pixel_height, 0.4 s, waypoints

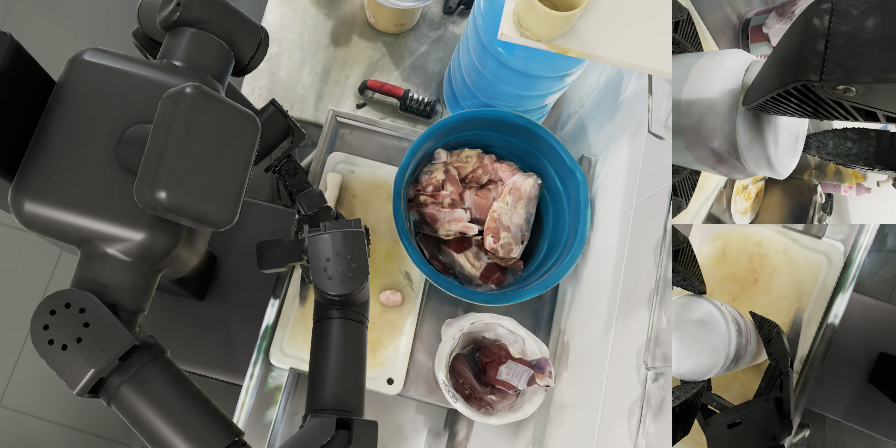R 6 1120 211, 2 100 3, -11 -3 99, 76. L 25 1207 193, 46 34 -82, -87 0 -49, 78. Camera 1314, 0 97 25, 100 0 0

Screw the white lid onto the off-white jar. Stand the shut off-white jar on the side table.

R338268192498537501480 L348284107500500500479
